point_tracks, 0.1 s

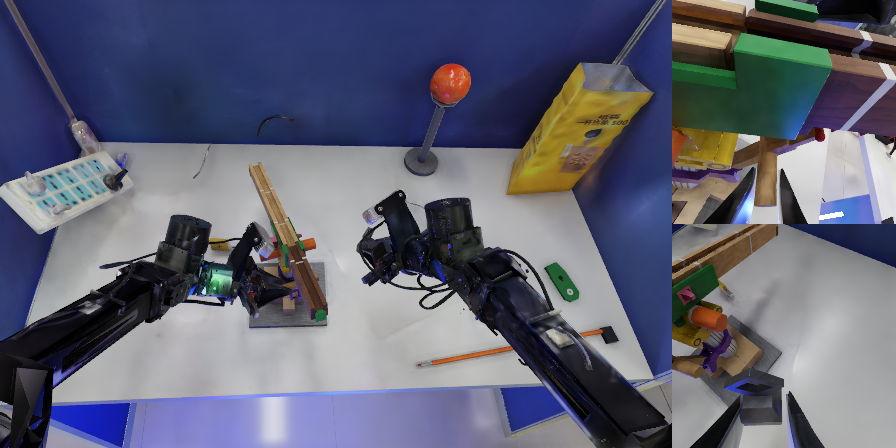R 58 42 771, -61 -7 79, 71 -48 52, 26. L -91 108 775, 85 17 51, 39 45 -80, 13. Camera 853, 8 -54 -84
0: (424.6, 257.9, 0.677)
1: (361.1, 255.5, 0.759)
2: (379.3, 242.0, 0.783)
10: (213.8, 280.3, 0.715)
11: (285.7, 293.0, 0.762)
12: (280.1, 282.2, 0.788)

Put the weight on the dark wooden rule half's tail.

0: (430.9, 289.8, 0.642)
1: (369.8, 285.3, 0.733)
2: (385.2, 274.7, 0.751)
10: (213.6, 280.3, 0.714)
11: (284.5, 290.9, 0.767)
12: (281.0, 284.3, 0.783)
